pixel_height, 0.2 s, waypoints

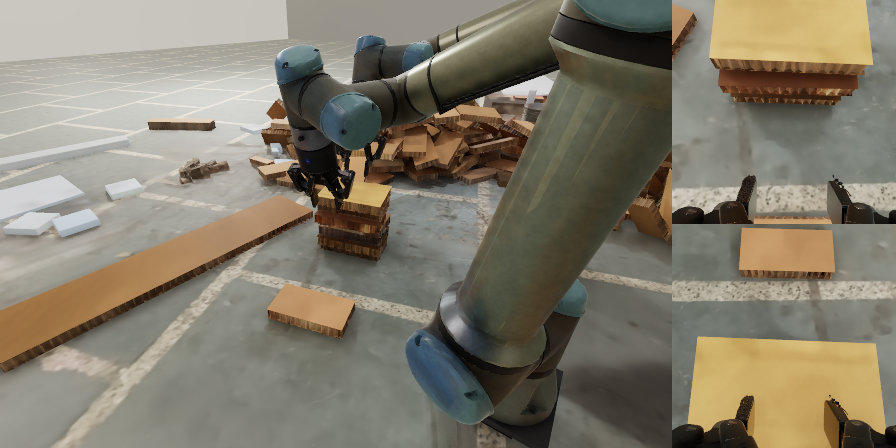R 53 361 884, -12 94 -32, -94 0 35, 50. L -21 358 693, 12 94 32, 94 -1 -35, 51. Camera 604, 0 51 86, 100 0 0

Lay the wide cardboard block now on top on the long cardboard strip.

R364163239500500500501 L339192241500500500499
